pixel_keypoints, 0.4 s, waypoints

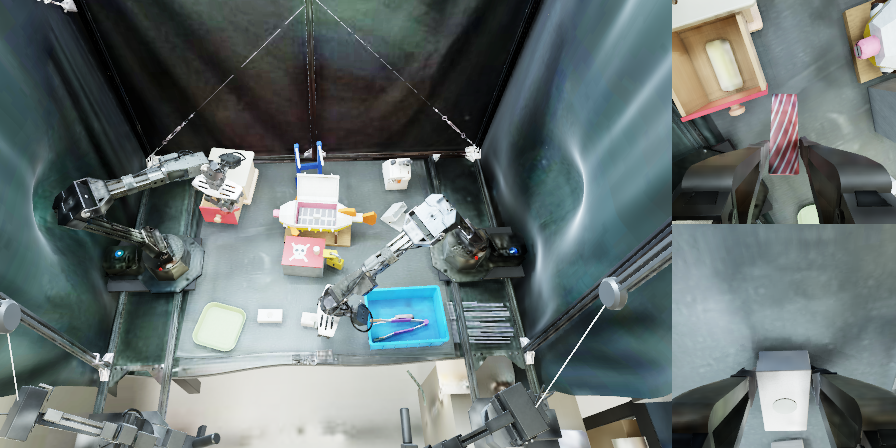R -47 291 1382, -22 50 84, -16 83 -54, 36. L -334 -49 1402, 11 49 87, 91 30 -28, 25. Camera 1340, 1 -53 -85

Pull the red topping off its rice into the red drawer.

R493625501486634499484656504 L374419522388457522378455515
